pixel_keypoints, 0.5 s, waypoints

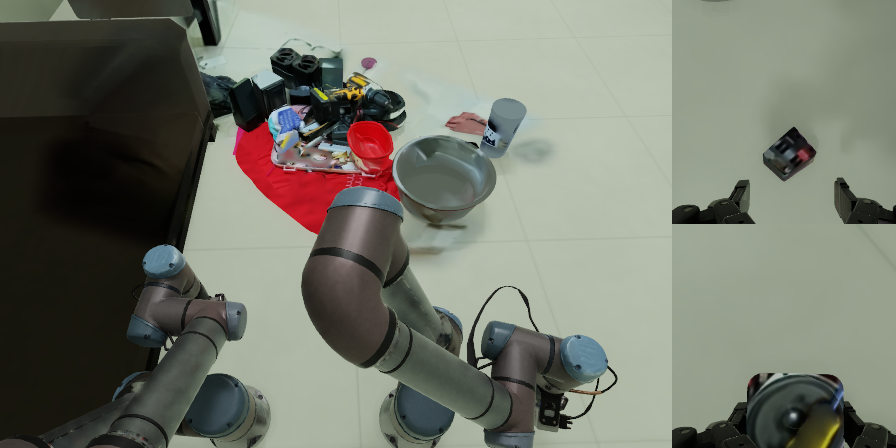R 438 402 936, 1 56 83, 77 52 -36, 75. L -351 248 1054, 1 56 83, -99 12 -6, 71. Camera 1066, -2 -56 -83

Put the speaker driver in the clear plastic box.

R689668542659687522681692553 L357610500352640500389633500
